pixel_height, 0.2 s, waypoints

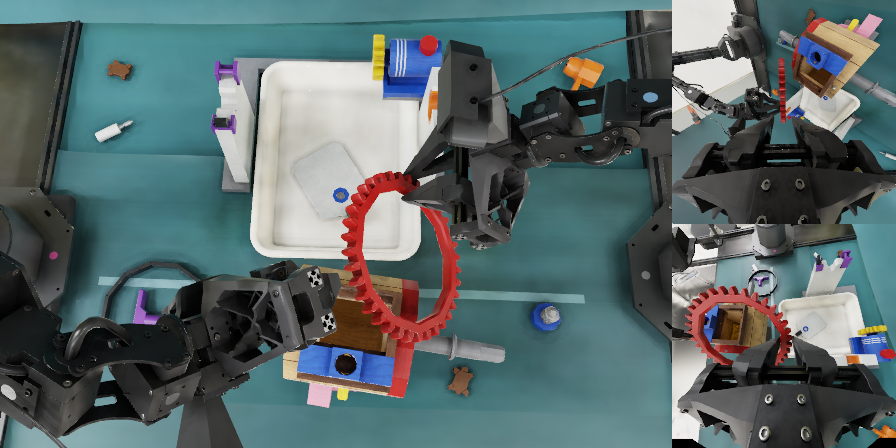R 73 563 219, -69 72 0, 9 9 99, 19. L -23 479 95, 66 65 38, -71 71 1, 30. Camera 785, -1 95 30, 100 1 0

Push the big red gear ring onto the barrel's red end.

R415185222500500501489 L316288304500500500501
